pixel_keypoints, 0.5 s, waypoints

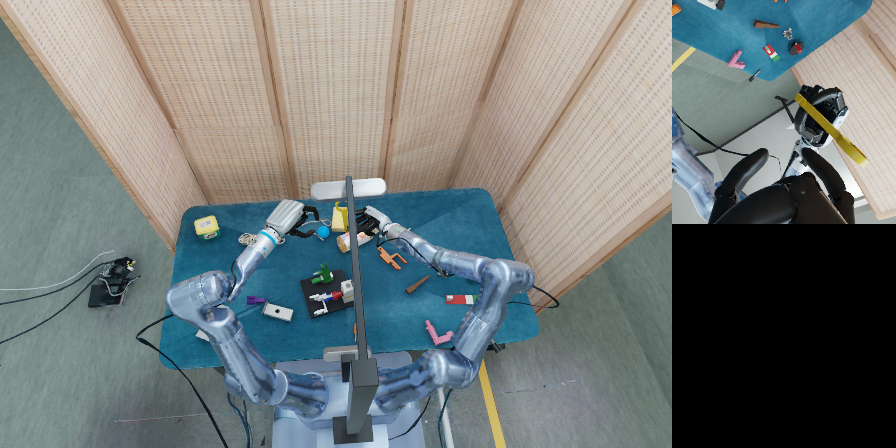R 34 7 1175, -100 -2 -7, -4 -64 77, 9, tips -27 101 104, -49 109 129, -52 87 95, -55 85 65, -70 83 53. L -62 4 1120, 86 33 39, 33 -94 8, 29, tips 21 100 116, 44 119 138, 38 76 82, 48 74 63, 62 70 51. Camera 1406, -1 -54 -84

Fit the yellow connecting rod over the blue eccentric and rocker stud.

R550504499511507503511500497t500500500 L444487535486490516483510508t500500499i500500500l500500500
